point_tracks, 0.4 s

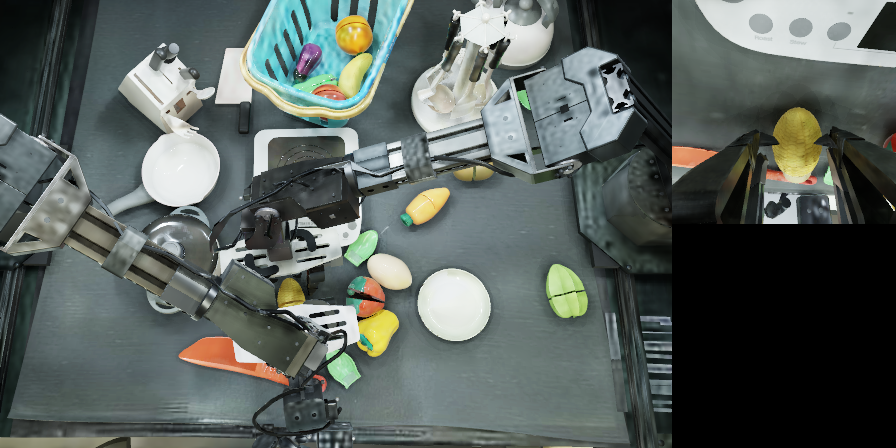R -66 93 805, 4 56 83, 99 -16 6, 50. L -56 129 793, -6 5 100, 98 -16 6, 51. Camera 818, 0 -32 -95
0: (277.5, 245.5, 0.705)
1: (262.7, 295.9, 0.803)
2: (313.4, 287.5, 0.807)
10: (293.5, 331.3, 0.674)
11: (320.7, 314.9, 0.796)
12: (269.0, 324.0, 0.791)

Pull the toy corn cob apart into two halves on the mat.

0: (278.6, 246.2, 0.708)
1: (266.2, 295.9, 0.806)
2: (313.2, 288.1, 0.809)
10: (292.8, 331.7, 0.676)
11: (318.1, 315.4, 0.798)
12: (270.2, 323.8, 0.793)
